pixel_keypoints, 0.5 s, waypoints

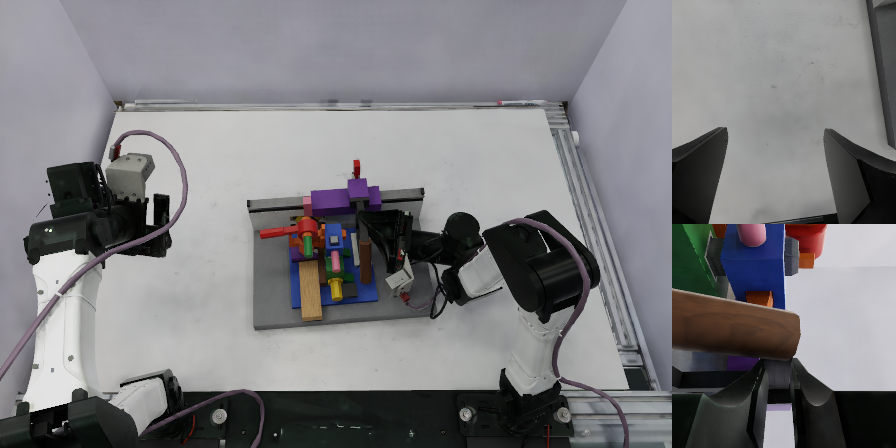R 54 -5 956, -99 -14 9, 0 -52 -85, 16. L -331 22 868, 10 -15 98, 99 13 -8, 74. Camera 954, 0 -52 -86

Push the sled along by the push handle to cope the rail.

R578514495515509484515501498 L274539500339525499285513500
